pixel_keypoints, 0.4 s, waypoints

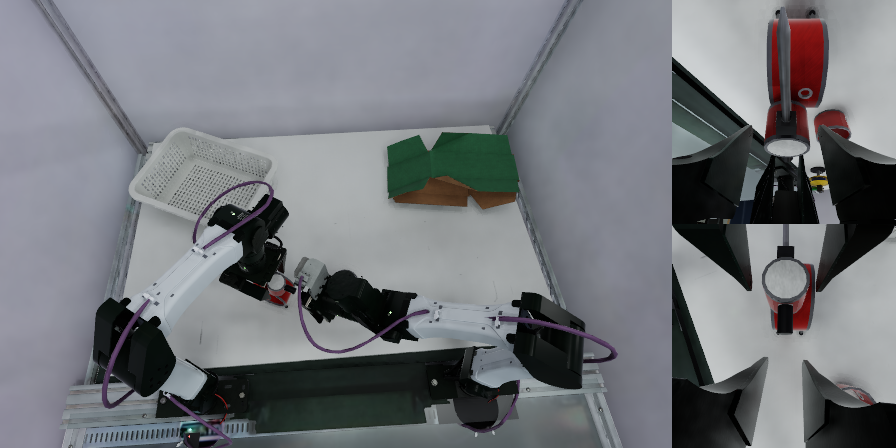R -66 165 862, -78 -12 61, 44 -79 42, 37. L -148 133 867, -9 46 88, 36 -81 46, 70. Camera 959, 0 -48 -88

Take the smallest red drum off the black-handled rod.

R512624483461618475471588473 L431559496443563495427611499
